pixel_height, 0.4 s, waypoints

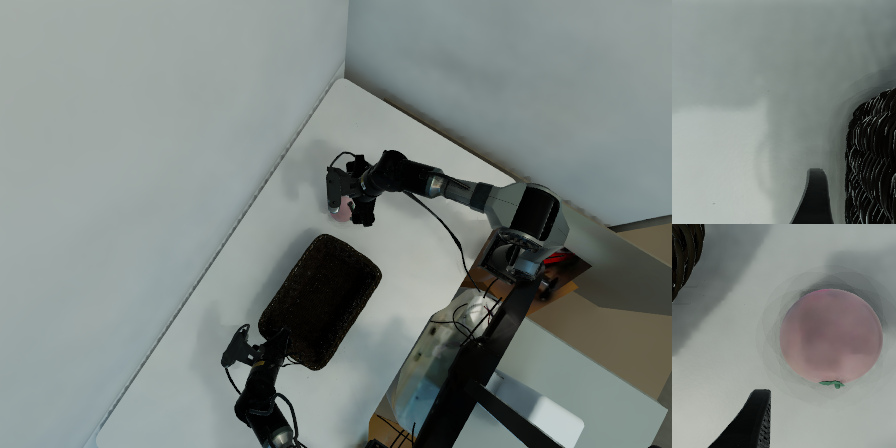R 39 943 188, -29 96 -4, -11 1 99, 96. L -151 982 -157, 2 94 35, 53 -30 79, 55. Camera 1070, 0 99 13, 100 0 0

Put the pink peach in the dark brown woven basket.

R346208043500500500500 L275340088500500500501
